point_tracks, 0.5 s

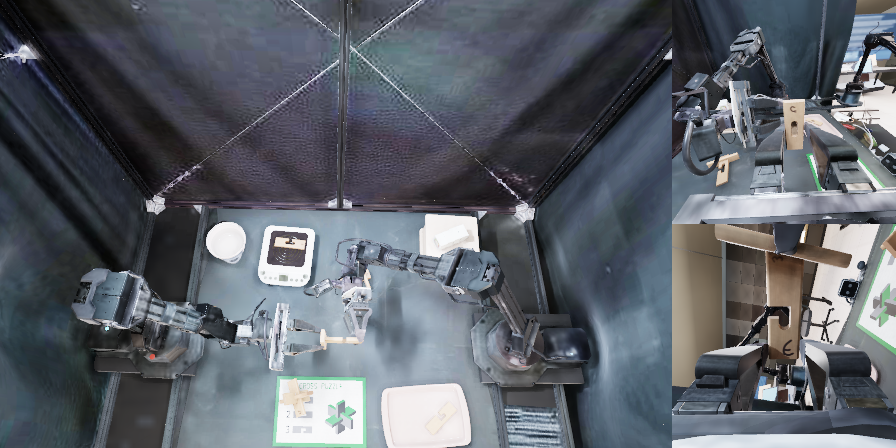R 52 274 1045, -5 90 -43, -16 42 89, 27. L -36 271 1031, 99 5 -9, -9 90 -43, 28. Camera 1257, 1 -43 -90
0: (359.5, 290.4, 1.096)
1: (360.0, 337.2, 1.024)
2: (355.9, 340.8, 1.066)
10: (270.5, 335.4, 1.042)
11: (319.5, 349.8, 1.021)
12: (321.6, 329.0, 1.042)

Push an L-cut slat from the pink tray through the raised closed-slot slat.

0: (358.8, 288.5, 1.084)
1: (357.5, 337.0, 1.024)
2: (357.3, 338.6, 1.043)
10: (274.4, 335.7, 1.044)
11: (323.9, 343.7, 1.027)
12: (324.7, 335.0, 1.035)
